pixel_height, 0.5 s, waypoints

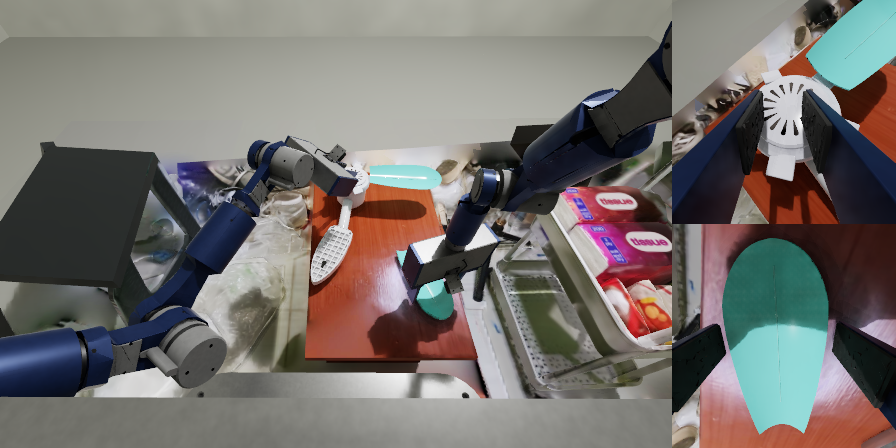R 207 614 325, 0 100 1, -95 1 -31, 86. L 30 528 599, 49 64 60, 70 12 -70, 28. Base. Camera 640, 0 77 63, 100 -1 0

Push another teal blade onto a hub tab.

R431289026500500500501 L350172110498500501501 B500500500
